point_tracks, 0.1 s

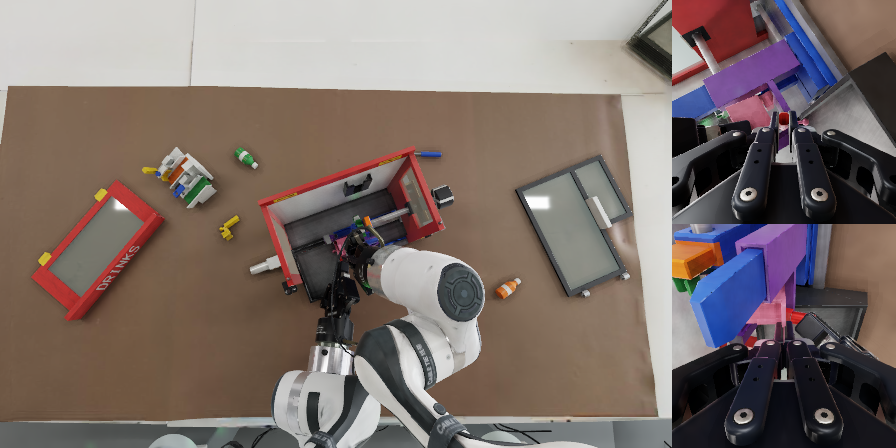R 25 71 771, -37 -6 93, 31 93 18, 3. L 15 96 808, 12 -90 42, -48 32 82, 12. Camera 890, 2 -14 -99
0: (375.1, 267.3, 0.660)
1: (346.5, 252.7, 0.769)
2: (349.8, 262.9, 0.773)
10: (335.9, 323.6, 0.757)
11: (339.1, 269.6, 0.820)
12: (346.3, 266.4, 0.795)

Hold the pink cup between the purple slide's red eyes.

0: (375.5, 267.4, 0.660)
1: (347.1, 253.6, 0.770)
2: (350.0, 262.4, 0.773)
10: (335.0, 316.5, 0.762)
11: (339.1, 262.6, 0.820)
12: (343.5, 260.4, 0.803)
